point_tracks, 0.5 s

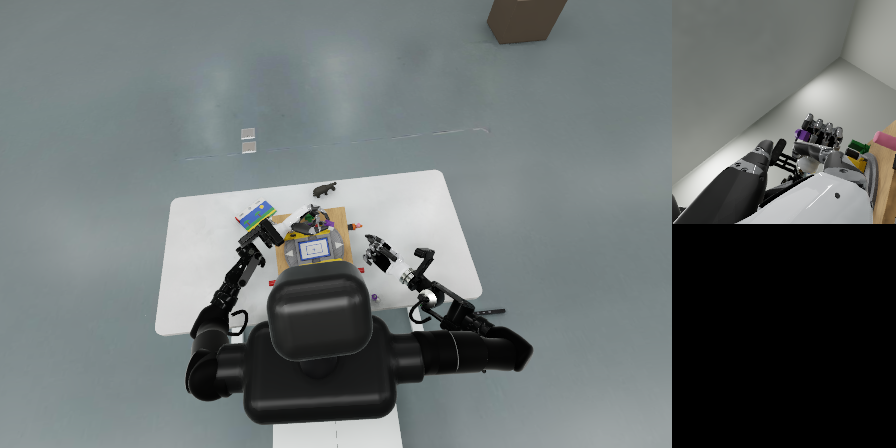R 97 40 1063, -71 -61 -35, -18 -33 93, 18, tips -3 144 197, -3 167 211, -20 118 166, -41 123 160, -62 131 156. L -26 -4 1054, 97 17 -20, 20 -97 16, 18, tips 13 122 200, 15 161 215, 27 115 170, 49 119 164, 70 124 158. Camera 1151, -1 -49 -87
0: (393.2, 259.4, 1.105)
1: (369.4, 239.2, 1.045)
2: (366.1, 234.7, 1.080)
3: (-0.003, 0.144, 0.197)
4: (-0.003, 0.167, 0.211)
5: (-0.020, 0.118, 0.166)
6: (-0.041, 0.123, 0.160)
7: (-0.062, 0.131, 0.156)
10: (290.3, 216.4, 1.077)
11: (328.6, 216.8, 1.057)
12: (326.1, 228.7, 1.050)
13: (0.013, 0.122, 0.200)
14: (0.015, 0.161, 0.215)
15: (0.027, 0.115, 0.170)
16: (0.049, 0.119, 0.164)
17: (0.070, 0.124, 0.158)

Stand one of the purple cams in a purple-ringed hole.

0: (370.6, 253.2, 1.122)
1: (351.8, 228.4, 1.058)
2: (346.7, 226.5, 1.089)
5: (-0.019, 0.118, 0.166)
10: (290.3, 216.4, 1.077)
11: (328.1, 219.6, 1.055)
12: (326.7, 225.9, 1.052)
